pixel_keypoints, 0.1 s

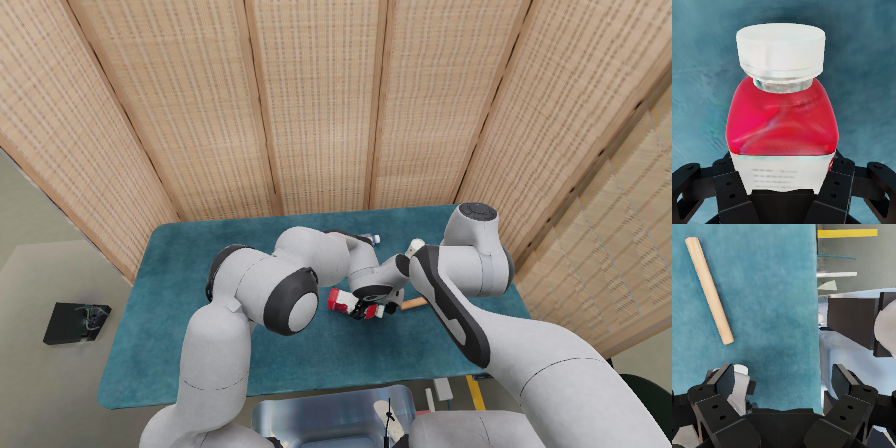R 269 199 869, 0 69 73, 0 73 -69, 85. L 67 283 1152, -37 52 77, -28 73 -63, 57. Camera 1083, 1 -65 -76

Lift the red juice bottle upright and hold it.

R614574500 L533595478518624491521609470
